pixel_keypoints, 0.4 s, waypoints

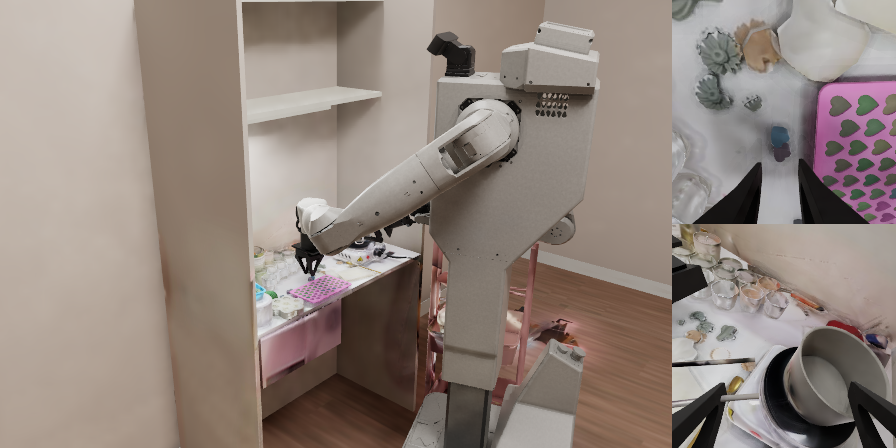R 106 14 2180, -84 27 47, 24 -59 77, 89. L -88 159 2083, 0 94 34, 73 23 -65, 26. Camera 897, 0 -94 -34

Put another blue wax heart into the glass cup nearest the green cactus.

R560492500 L473529504480582502469575505
